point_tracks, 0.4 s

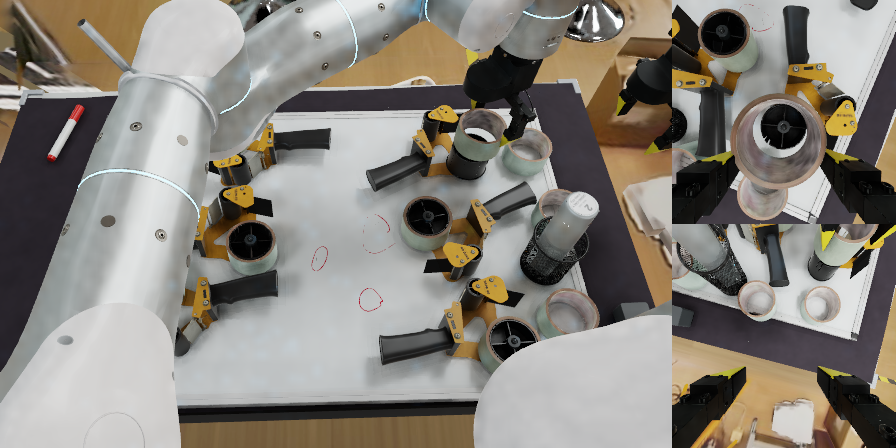R 515 -158 947, -9 52 85, -28 -83 48, 86. L 281 -179 1004, -3 54 84, -43 -77 48, 85. Camera 894, 0 -51 -86
0: (678.7, 80.5, 0.845)
1: (652.6, 156.2, 0.922)
2: (619.2, 109.6, 0.973)
10: (509.7, 75.2, 0.903)
11: (474.4, 106.9, 1.029)
12: (506.8, 145.9, 0.979)

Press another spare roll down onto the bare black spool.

0: (678.8, 80.5, 0.845)
1: (652.8, 156.3, 0.921)
2: (619.2, 109.5, 0.973)
10: (507.8, 74.9, 0.907)
11: (478.4, 112.8, 1.024)
12: (499.6, 137.9, 0.992)
